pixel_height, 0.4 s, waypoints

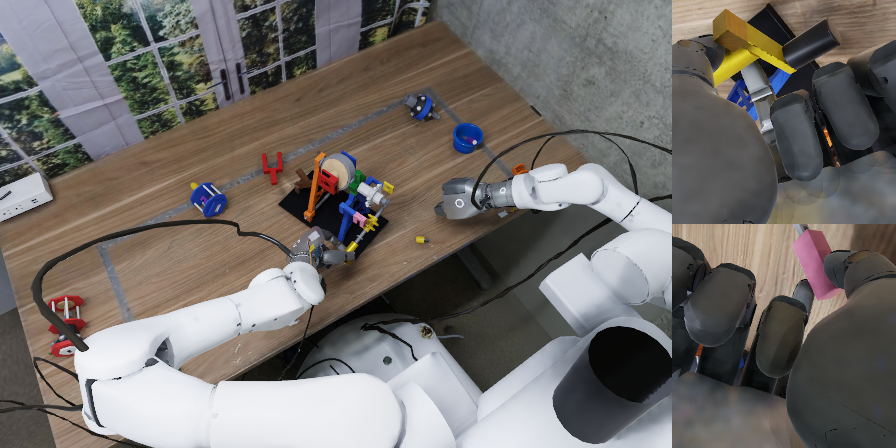R 292 1036 651, 2 74 68, 100 5 -8, 13, tips -53 -143 232, -53 -165 234, -24 -130 145, -1 -129 144, 15 -131 138. L 28 990 492, 68 73 8, -58 47 66, 15, tips -52 156 219, -53 180 219, -26 152 124, -7 162 127, 13 158 114. Camera 1093, 0 87 50, 100 0 0

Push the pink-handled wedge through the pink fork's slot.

R430200118481458517487t500501500i500500500r500500500l500500500 L348252103500500500485t500500500i500500500
